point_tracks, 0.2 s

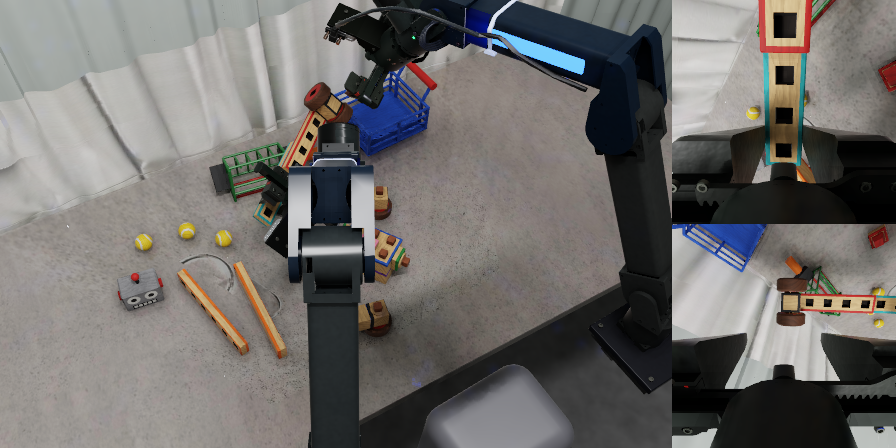R 41 -240 1068, -44 14 89, -42 84 -34, 79. L -106 -32 1109, -64 15 76, 69 55 47, 31. Camera 1037, -1 -59 -81
0: (401.7, 45.4, 0.962)
1: (374.1, 50.0, 1.085)
2: (349.1, 97.8, 1.051)
10: (316.3, 191.5, 1.018)
11: (283.1, 213.3, 1.121)
12: (260.4, 196.0, 1.096)

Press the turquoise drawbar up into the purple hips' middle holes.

0: (404.2, 58.6, 0.958)
1: (374.3, 61.5, 1.080)
2: (347.9, 108.6, 1.044)
10: (293.5, 190.5, 1.003)
11: (256.9, 209.9, 1.099)
12: (247.8, 202.7, 1.091)
